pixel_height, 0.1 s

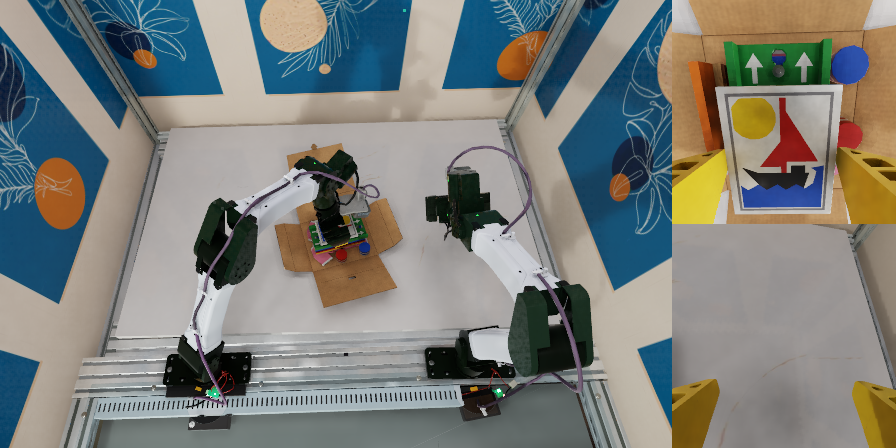R 283 817 533, 17 70 70, 98 -19 -5, 93. L -18 884 508, 17 98 4, 27 -1 -96, 75. Camera 956, -2 86 50, 100 2 0

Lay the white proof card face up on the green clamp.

R455203139500500500501 L335228061499500499489
